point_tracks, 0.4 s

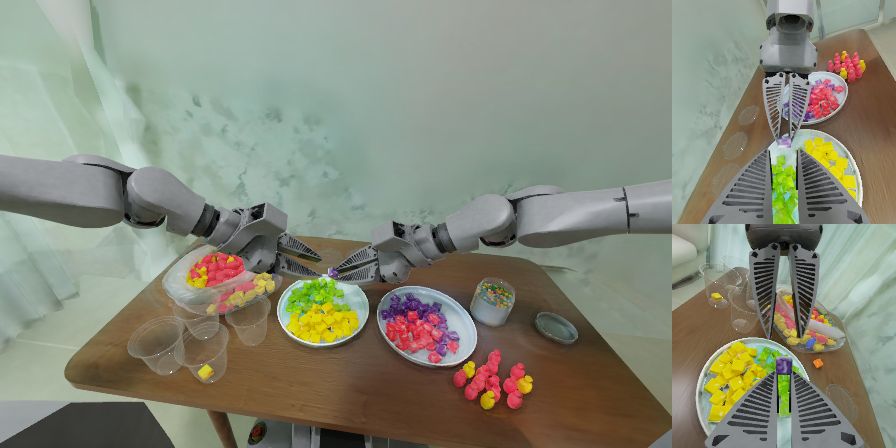R 12 119 638, -76 37 53, 0 -82 57, 15. L -47 96 607, 69 41 59, 4 80 -60, 34. Base. Camera 555, 2 -86 -50
0: (384.8, 259.2, 0.574)
1: (341.3, 281.6, 0.628)
2: (341.1, 267.8, 0.648)
10: (270.0, 247.9, 0.536)
11: (314.9, 277.9, 0.591)
12: (314.9, 256.3, 0.623)
base: (0.000, 0.000, 0.000)

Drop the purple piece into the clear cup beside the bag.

0: (384.8, 259.2, 0.574)
1: (341.3, 281.2, 0.629)
2: (341.1, 268.1, 0.648)
10: (275.8, 252.4, 0.548)
11: (320.5, 281.3, 0.600)
12: (321.3, 259.2, 0.631)
